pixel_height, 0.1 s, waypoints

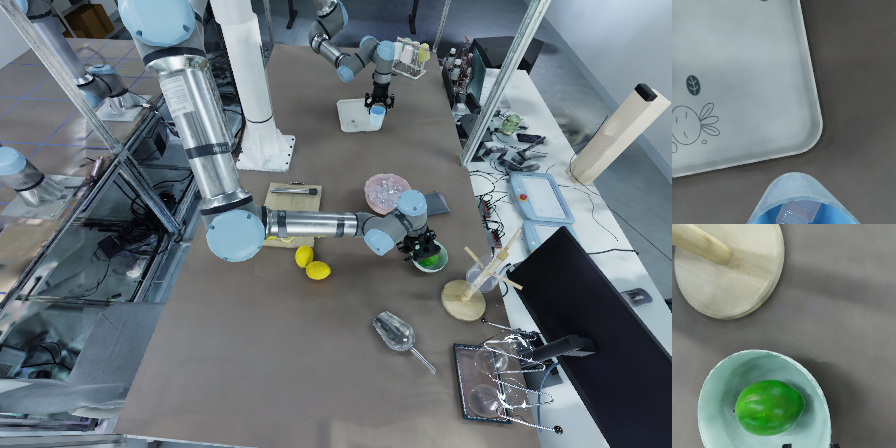R 295 898 528, 29 95 8, -92 30 -25, 25. L 215 873 1312, 0 100 0, 100 0 -8, 77. Camera 1008, 0 81 58, 100 -1 0

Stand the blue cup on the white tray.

R417251110500500500501 L377111127501500500460
